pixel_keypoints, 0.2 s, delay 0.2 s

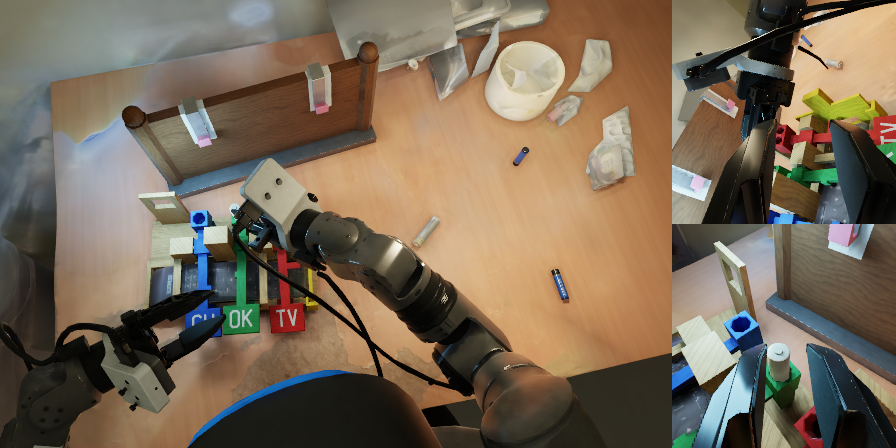R -115 -23 632, -77 -28 57, 53 -78 34, 21. L -136 92 545, 84 -44 32, 28 85 44, 30. Camera 687, 0 -34 -94

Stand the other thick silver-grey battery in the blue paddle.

R525500407437514434452457433 L266714499
